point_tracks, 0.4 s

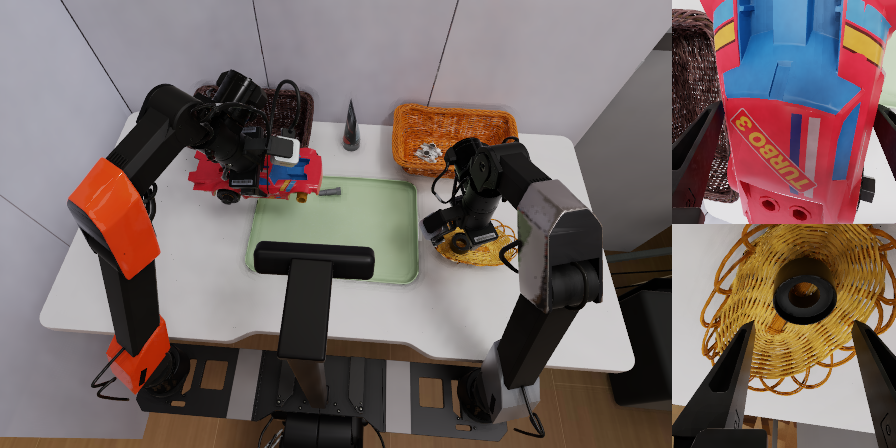R 270 22 817, 12 45 89, -28 -84 46, 57. L -134 -102 744, 26 15 95, -6 99 -15, 90. Camera 799, 1 -49 -87
0: (477.6, 206.6, 0.711)
1: (474.4, 250.9, 0.799)
2: (458.1, 219.1, 0.835)
10: (232.8, 148.5, 0.629)
11: (262.9, 198.3, 0.736)
12: (267.7, 142.1, 0.752)

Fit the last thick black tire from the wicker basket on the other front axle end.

0: (478.7, 207.2, 0.710)
1: (475.4, 251.5, 0.799)
2: (459.1, 219.6, 0.835)
10: (233.2, 141.7, 0.642)
11: (272.4, 176.2, 0.749)
12: (264.9, 142.3, 0.761)
